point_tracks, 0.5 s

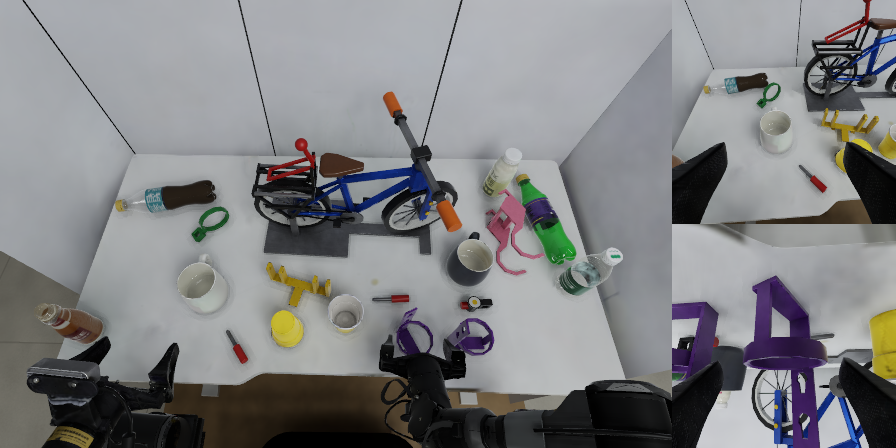R 160 236 748, 8 -27 96, -100 -6 6, 100. L -293 186 565, 9 -52 85, 100 7 -7, 100. Camera 850, -1 -49 -87
0: (427.2, 386.4, 0.633)
1: (448.9, 347.2, 0.744)
2: (387.0, 342.3, 0.752)
10: (84.0, 429.8, 0.463)
11: (176.5, 354.0, 0.561)
12: (98.4, 346.5, 0.569)

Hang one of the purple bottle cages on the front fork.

0: (425.0, 378.7, 0.651)
1: (445.9, 341.6, 0.763)
2: (385.5, 337.0, 0.769)
